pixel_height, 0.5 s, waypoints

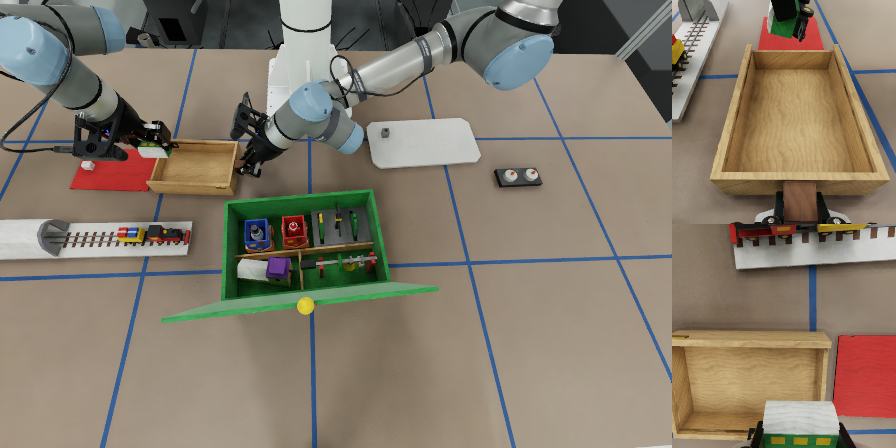R -408 583 462, 1 97 25, -100 1 0, 60. L -219 670 471, -64 76 1, 2 0 100, 27. Camera 707, 4 91 42, 100 -5 0

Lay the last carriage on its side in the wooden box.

R162141118516500501460 L243167036500500500473
